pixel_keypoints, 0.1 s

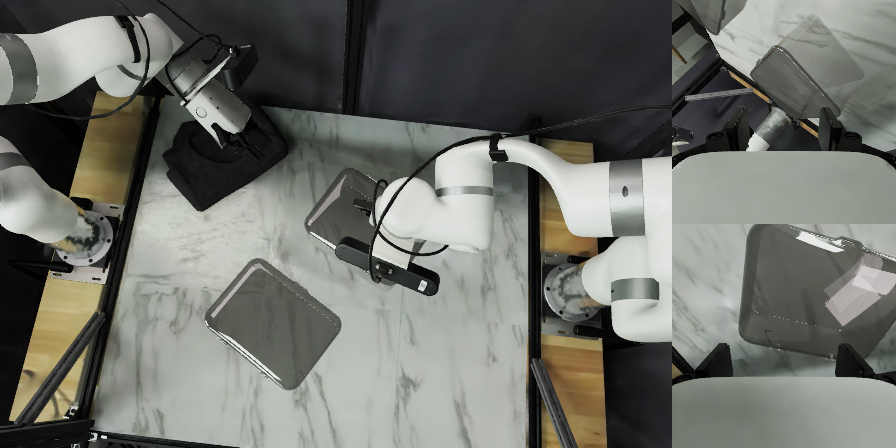R 118 -3 991, 8 8 99, -93 -35 10, 89. L -145 -139 1021, 67 64 38, 9 -57 82, 60. Camera 1153, 2 -30 -95

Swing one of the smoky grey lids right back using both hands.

R555498503585510500528492505 L382335511432389503427409507
